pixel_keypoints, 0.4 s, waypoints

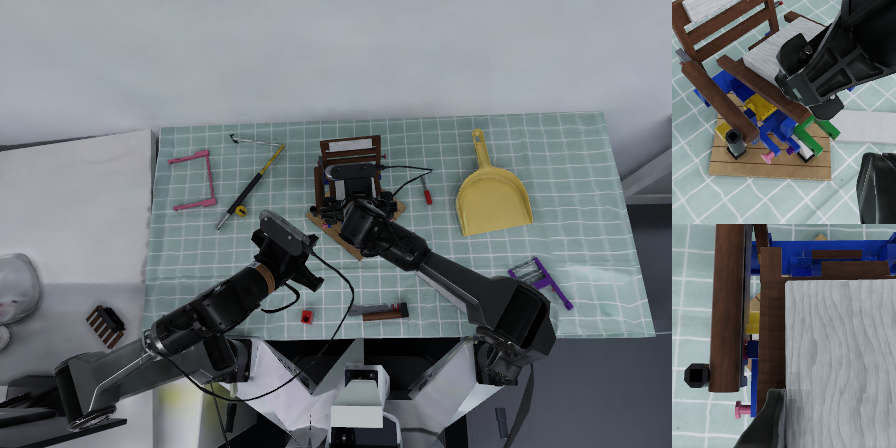R 44 -42 870, 0 -19 98, 100 -9 -2, 83. L -45 32 760, 52 -38 76, 77 59 -24, 0. Camera 1062, -6 -30 -95

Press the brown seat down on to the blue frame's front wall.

R522484535505472530535468530 L433572499479531499471521499
